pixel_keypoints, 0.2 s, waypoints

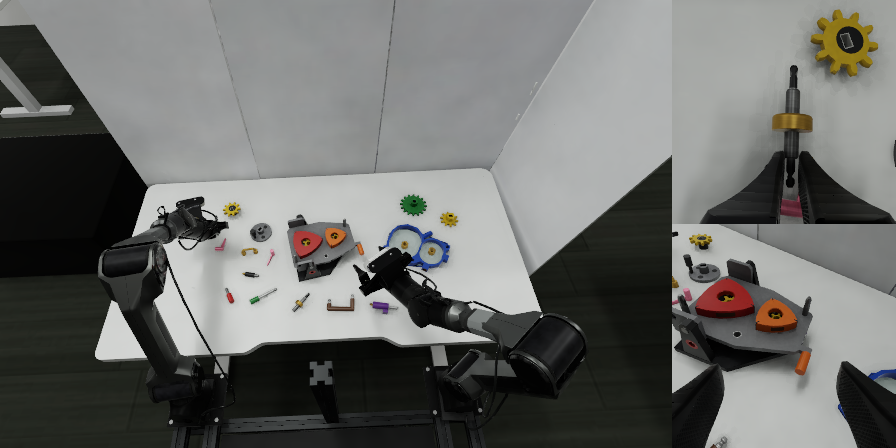R 85 90 912, -47 -37 80, 80 -56 21, 72. L -373 26 1104, 8 13 99, 97 -22 -5, 9. Camera 970, -2 -56 -83

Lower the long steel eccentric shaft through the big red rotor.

R563590500520569501547539499 L366513465393521464388527465
